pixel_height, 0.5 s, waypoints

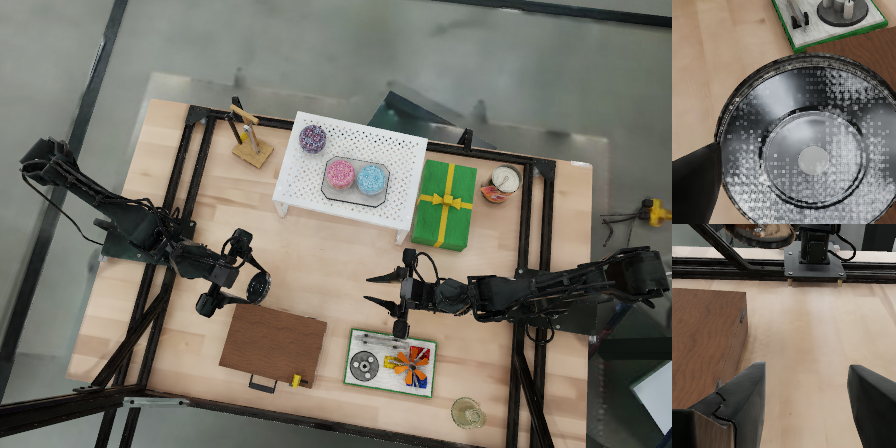R 74 960 127, -94 28 16, 17 -1 99, 31. L -174 965 136, 73 61 -29, -44 11 -89, 66. Camera 1147, 0 96 27, 100 0 0

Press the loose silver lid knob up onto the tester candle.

R372269202505503533499 L291272202483489467489
